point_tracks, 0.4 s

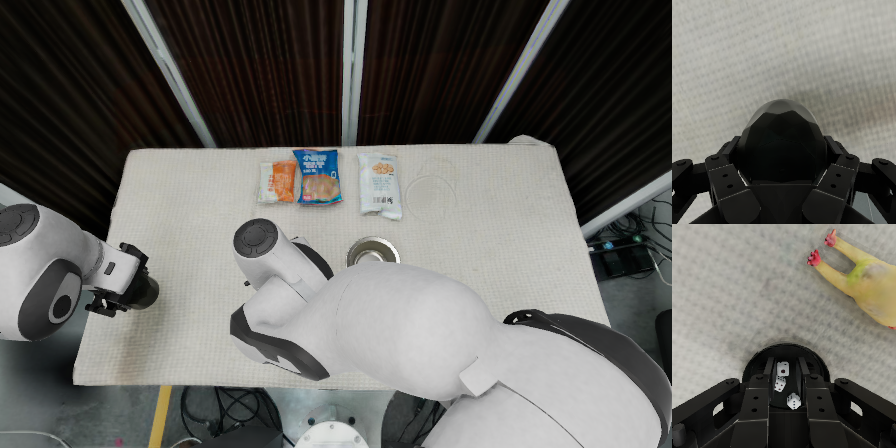R -123 161 857, -1 43 90, 49 79 -37, 20. L -423 135 785, 0 41 91, -27 88 -40, 68. Camera 878, 1 -41 -91
0: (274.7, 278.7, 0.748)
1: (278.2, 287.1, 0.864)
2: (285.8, 301.9, 0.849)
10: (100.9, 271.4, 0.676)
11: (123.0, 308.8, 0.768)
12: (143.3, 268.9, 0.803)

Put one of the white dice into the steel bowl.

0: (275.6, 278.5, 0.750)
1: (279.0, 285.9, 0.866)
2: (286.7, 300.9, 0.852)
10: (100.9, 271.4, 0.676)
11: (127.6, 299.4, 0.776)
12: (138.8, 277.6, 0.795)
